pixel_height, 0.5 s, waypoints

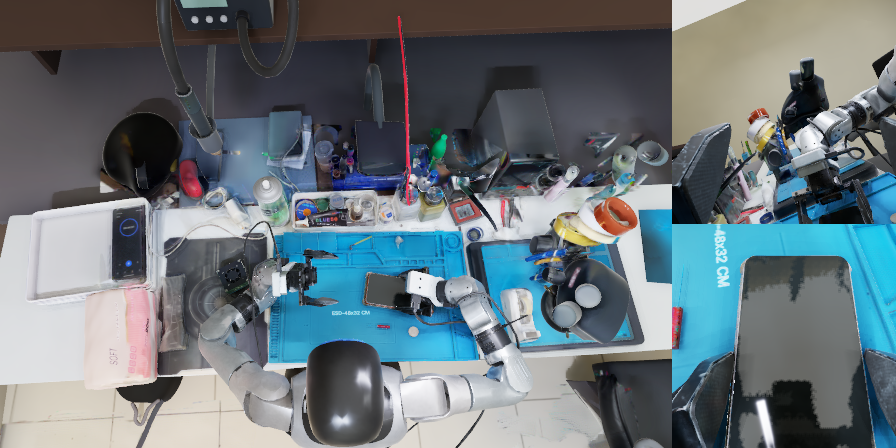R 158 1041 212, -74 66 12, 16 -1 99, 74. L 0 877 204, 83 -52 -19, 4 41 -91, 81. Camera 1068, 0 94 35, 100 -1 0

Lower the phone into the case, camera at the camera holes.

R399293021500500501487 L334279191500500500501
